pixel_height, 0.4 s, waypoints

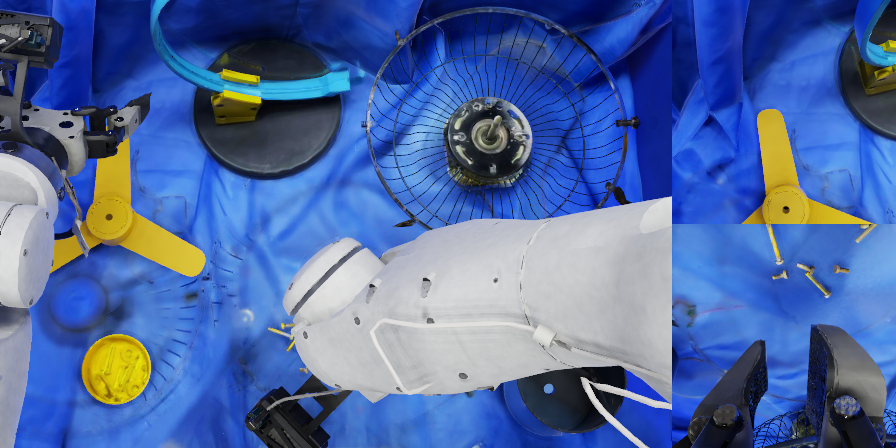R 18 896 130, -1 100 5, -72 -5 70, 20. L -245 815 359, 9 61 79, 99 1 -12, 120. Camera 1022, 0 96 27, 100 0 0

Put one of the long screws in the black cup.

R360361045494488498499
